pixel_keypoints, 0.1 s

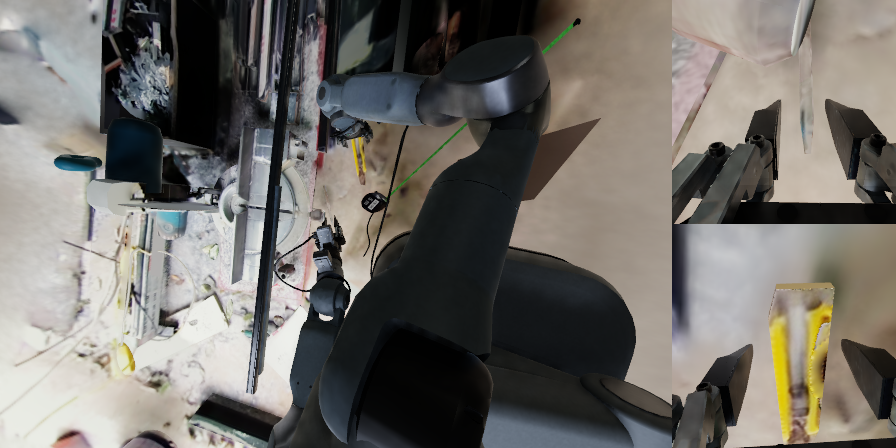R 67 -252 922, 20 8 98, 97 -15 -19, 61. L -18 -17 962, -1 -70 72, 96 -21 -19, 29. Camera 954, -17 9 -98

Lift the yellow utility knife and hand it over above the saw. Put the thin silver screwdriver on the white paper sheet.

R515358500515383496528378504 L494533500498491503493493497
